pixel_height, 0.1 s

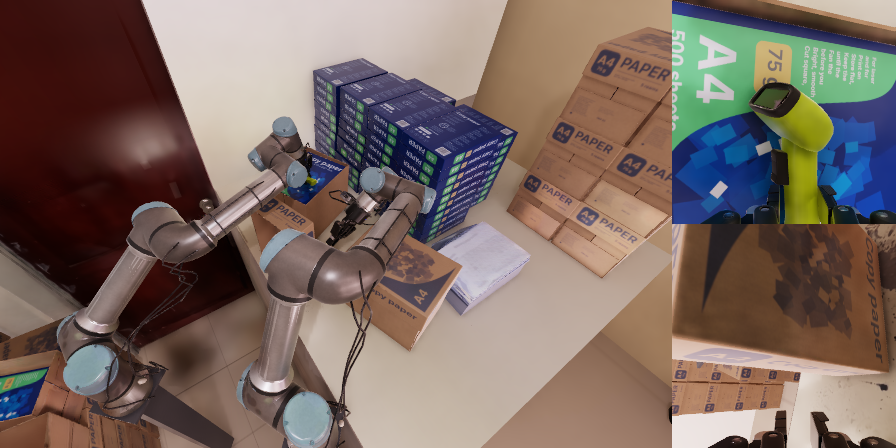R -15 871 707, -64 68 -37, 46 72 53, 20. L -124 842 1023, 16 95 28, 47 -32 82, 31. Camera 1120, 0 74 67, 100 0 0

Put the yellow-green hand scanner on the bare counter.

R332242249500500500499 L306176295502500499469
